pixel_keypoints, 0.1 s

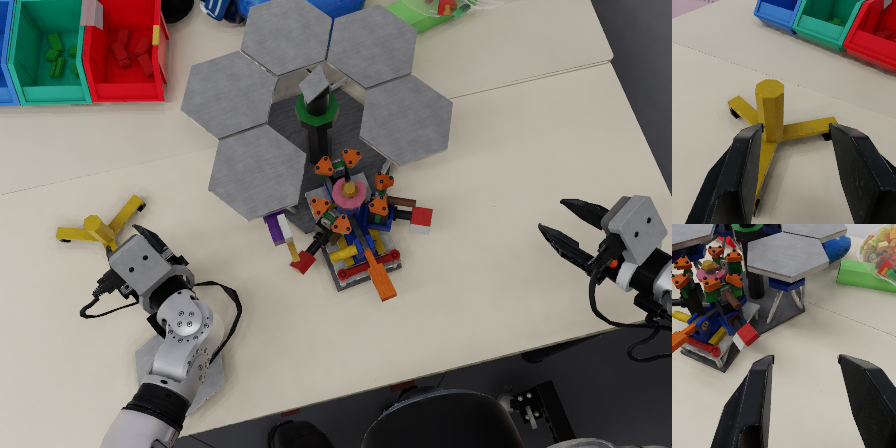R 250 -7 763, -67 -50 56, 70 -68 22, 37. L -271 22 875, -65 -59 49, 74 -65 19, 38. Camera 929, 0 -31 -95

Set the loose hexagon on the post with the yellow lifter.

R820577500706515501736468499 L340609516300507510269551509
